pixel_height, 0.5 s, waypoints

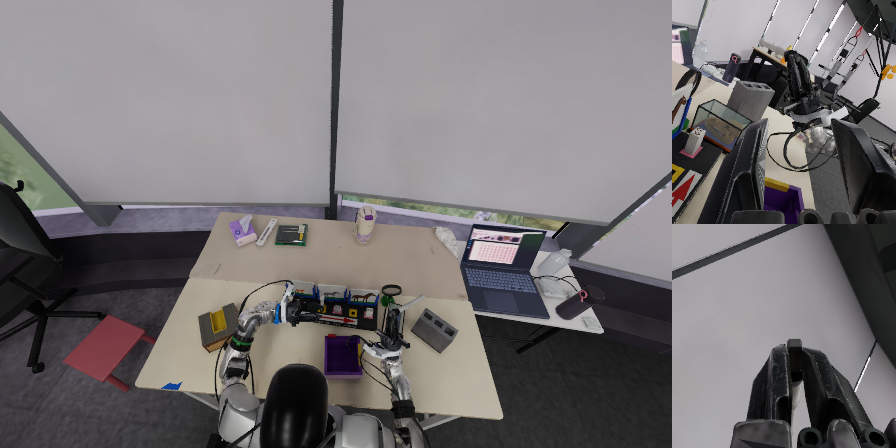R 191 761 331, -4 -75 66, 45 -60 -66, 9. L -27 778 347, 99 -11 -2, -7 -48 -88, 40. Camera 1019, 2 74 67, 100 -3 0

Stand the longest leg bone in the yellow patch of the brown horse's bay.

R362319231524487433491 L319312242500499500501
